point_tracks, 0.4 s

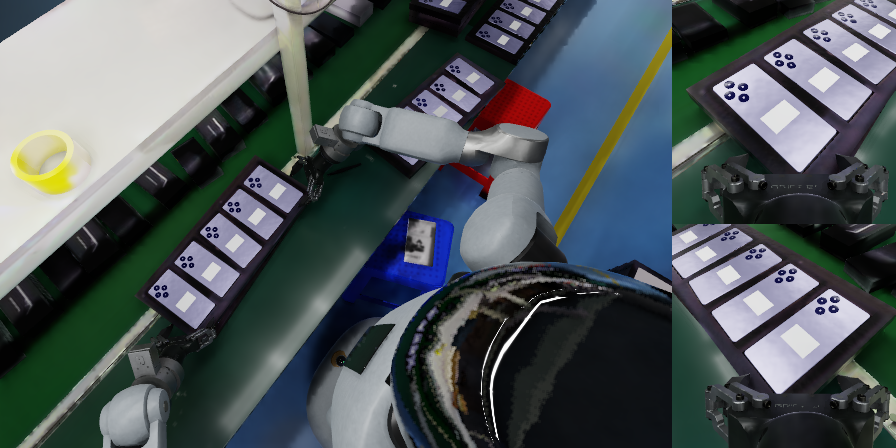R -122 -92 1037, -61 51 61, -28 -86 43, 102. L -356 241 901, -5 -31 95, 99 -16 0, 102. Camera 971, 0 -39 -92
0: (317.7, 166.9, 0.964)
1: (298.5, 209.9, 1.011)
2: (288.7, 175.1, 1.063)
10: (175.6, 351.6, 0.787)
11: (217.5, 316.8, 0.901)
12: (169.3, 324.5, 0.901)

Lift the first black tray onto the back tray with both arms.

0: (317.4, 167.6, 0.976)
1: (298.7, 211.3, 1.015)
2: (287.5, 178.0, 1.071)
10: (175.5, 354.4, 0.793)
11: (219.3, 318.7, 0.902)
12: (172.4, 324.8, 0.909)
